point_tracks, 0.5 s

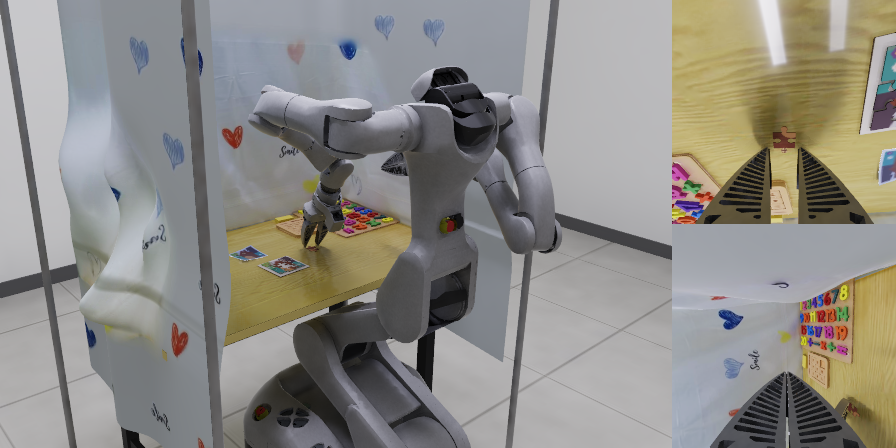R 151 -170 2082, -59 10 80, 21 98 4, 0. L -77 55 2151, -25 67 70, -87 17 -46, 35. Camera 810, 0 -94 -34
0: (413.3, 160.6, 1.986)
1: (385.3, 164.2, 2.081)
2: (386.8, 170.7, 2.082)
10: (320.1, 215.5, 2.066)
11: (303.3, 243.2, 2.138)
12: (319.1, 239.9, 2.164)

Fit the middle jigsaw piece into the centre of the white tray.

0: (413.2, 160.6, 1.986)
1: (385.3, 164.2, 2.081)
2: (386.7, 170.7, 2.082)
10: (320.7, 217.3, 2.066)
11: (304.5, 244.7, 2.139)
12: (318.8, 241.7, 2.162)
